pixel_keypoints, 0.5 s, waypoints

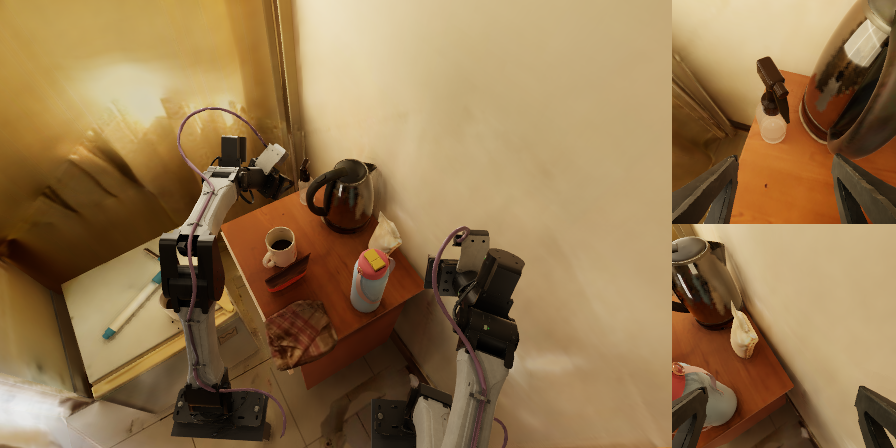R 245 76 777, 0 -38 92, 100 4 2, 90. L -148 -127 1033, 57 -11 81, 71 57 -42, 59. Camera 1000, 2 -54 -84

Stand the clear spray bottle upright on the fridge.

R636601500 L418423522461430513442404514
